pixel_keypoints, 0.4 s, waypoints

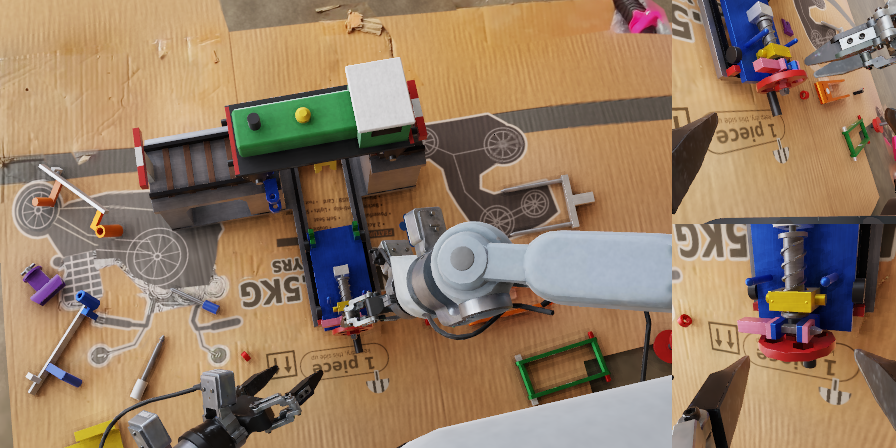R 43 139 1127, -38 33 87, 90 -8 42, 69. L -51 200 1079, 64 -48 59, 64 -8 -76, 101. Camera 1206, 0 -27 -96

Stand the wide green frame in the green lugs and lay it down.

R567614499500651498557638500 L401797500492720498437712502
